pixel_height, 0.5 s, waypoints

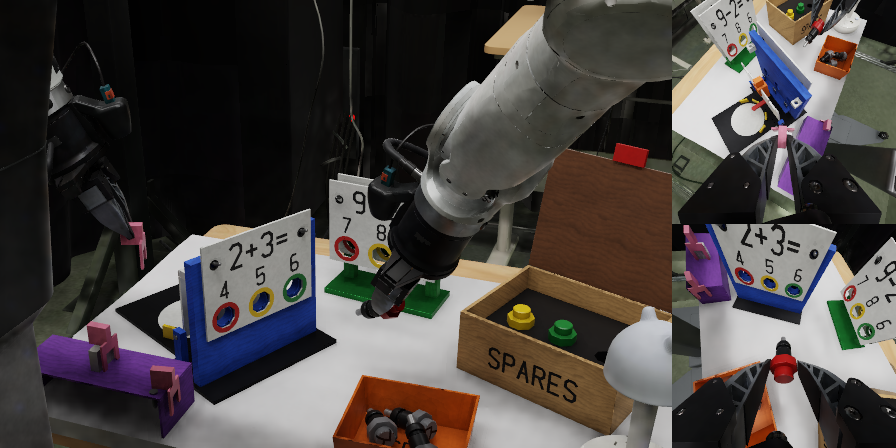R 66 472 823, -34 87 37, 56 -13 82, 33. L -249 409 883, 46 89 5, 12 0 -99, 9. Camera 611, 0 42 91, 100 0 0

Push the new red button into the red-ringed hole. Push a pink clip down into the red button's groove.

R271338096528519554467 L168210220500566500491
